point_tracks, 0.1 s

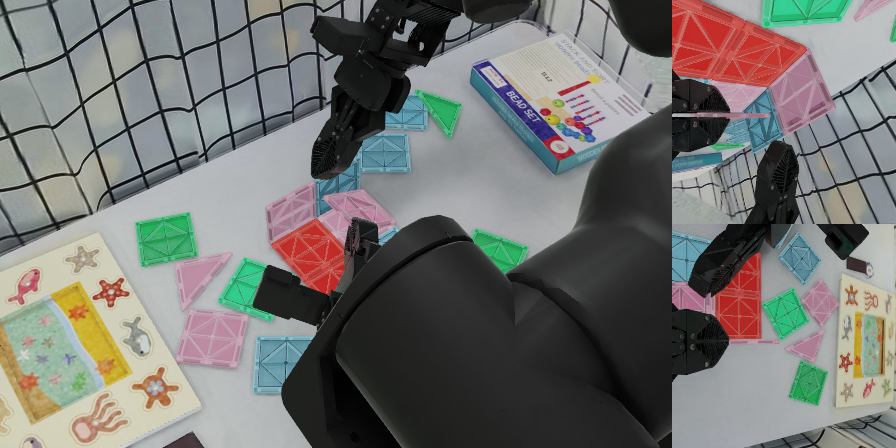R -20 -73 1073, -47 78 41, -60 -62 50, 0. L 31 6 1077, -1 -56 83, 35 -78 -53, 6. Camera 872, 0 -64 -77
0: (365.4, 87.5, 1.023)
1: (325.0, 171.9, 1.068)
2: (315.8, 162.7, 1.078)
10: (362.8, 287.3, 0.978)
11: (363.5, 221.1, 1.071)
12: (356.1, 236.8, 1.084)

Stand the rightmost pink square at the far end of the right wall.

0: (366.8, 90.0, 1.026)
1: (327.2, 174.4, 1.070)
2: (317.9, 165.3, 1.081)
10: (365.1, 285.3, 0.983)
11: (364.9, 221.5, 1.077)
12: (359.3, 233.5, 1.087)
